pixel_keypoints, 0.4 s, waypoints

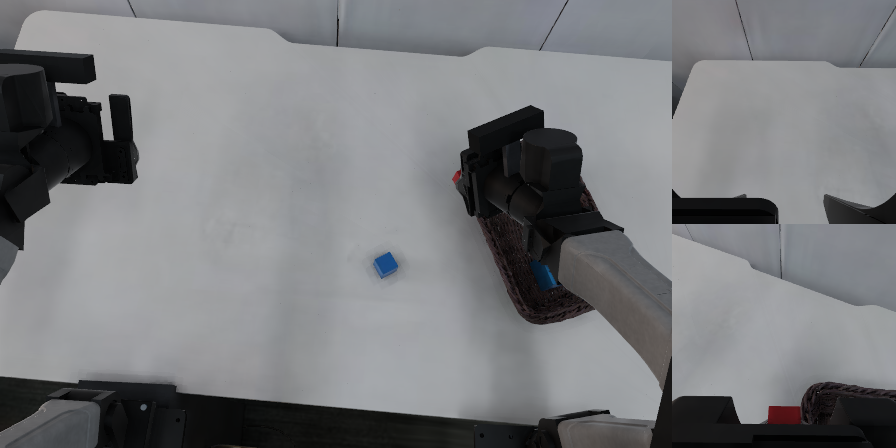R 200 -59 819, -34 -45 82, 91 -38 17, 25. L -296 -87 694, 2 -43 90, 100 6 1, 74. Camera 877, 2 -35 -94

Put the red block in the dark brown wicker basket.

R742510533688456535699451529 L226451500307402500234395500
